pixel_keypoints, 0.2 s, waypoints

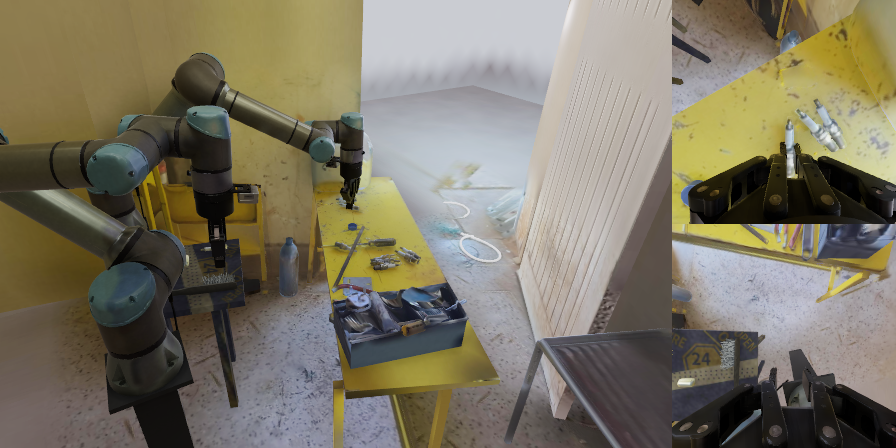R -254 74 923, -6 87 49, 26 49 -83, 36. L 52 -69 1509, 0 86 51, 39 -47 79, 11. Camera 728, 0 -86 -51

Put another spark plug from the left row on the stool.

R380478500384539503385562497 L515417491515461489513465494
